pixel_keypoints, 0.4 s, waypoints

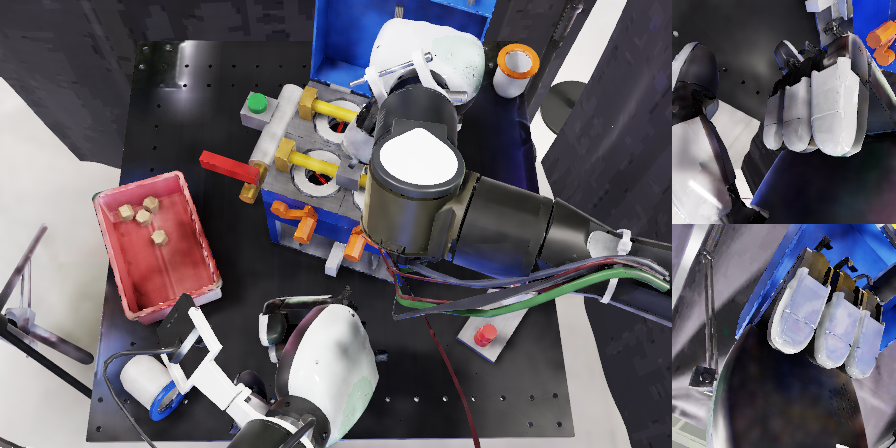R 37 -100 660, -55 6 84, -39 86 -32, 38, tips 32 102 73, 33 39 78, 25 75 6, 39 75 -6, 52 74 -22. L -54 122 634, -29 15 95, 69 -66 31, 49, tips 22 -105 71, 21 -31 74, 23 -72 9, 39 -70 -3, 56 -67 -12. Camera 721, 1 -40 -92

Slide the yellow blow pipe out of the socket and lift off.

R622306501548314500528380502t500499500i500501500 L338768529338686517284781513t500501500i500499500
